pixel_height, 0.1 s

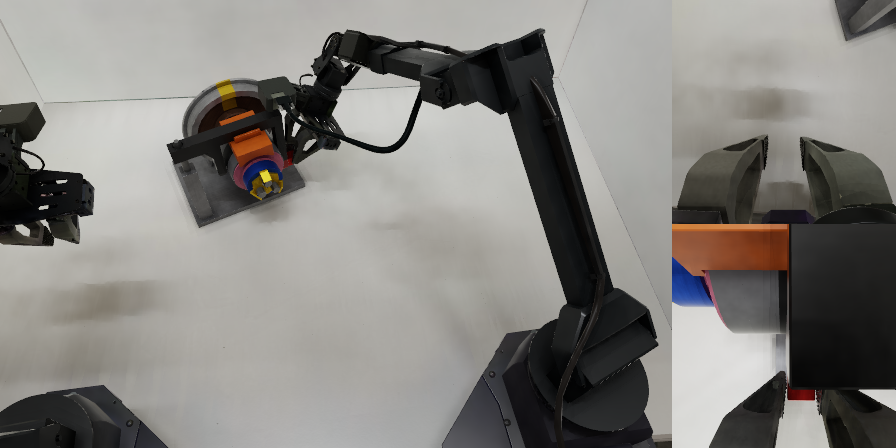R -80 637 587, -46 86 -23, -44 1 90, 18. L -353 509 329, -3 99 15, 99 1 13, 27. Camera 715, -1 83 56, 100 1 0

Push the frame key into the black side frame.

R294153078500500500490 L061237206500500500501
